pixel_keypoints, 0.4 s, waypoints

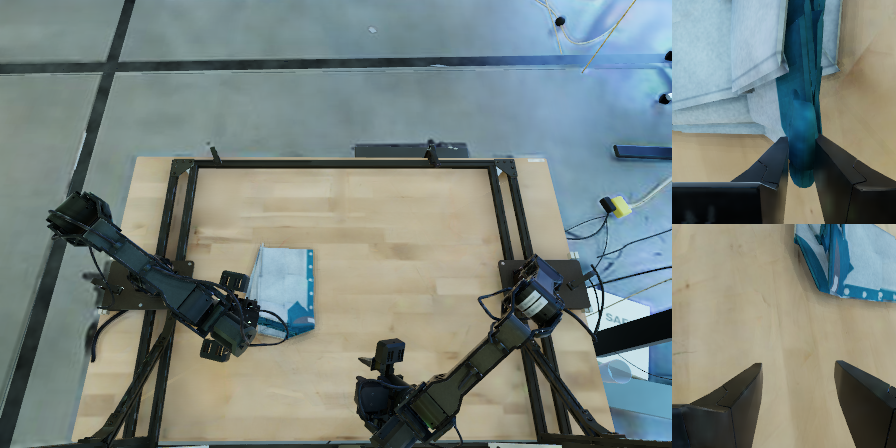R 61 317 904, -56 -16 81, 14 -99 -9, 38. L -228 216 960, 15 27 95, -21 95 -23, 12. Camera 1049, 1 -41 -91

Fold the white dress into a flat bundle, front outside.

R565757500526737500529695500 L399640495405647498406635496
